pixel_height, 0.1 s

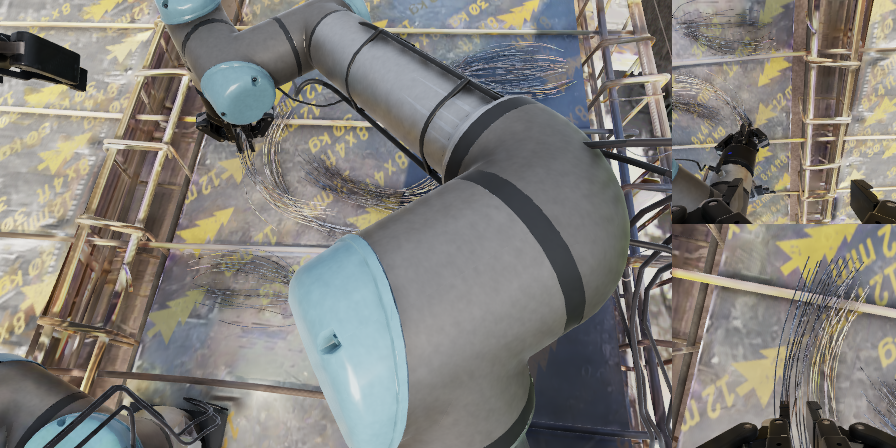R -202 675 475, 0 100 0, 99 0 10, 17. L -326 344 335, 4 89 46, -99 -3 14, 87. Camera 767, -5 91 42, 100 6 0

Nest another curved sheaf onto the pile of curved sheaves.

R246145091500500500483
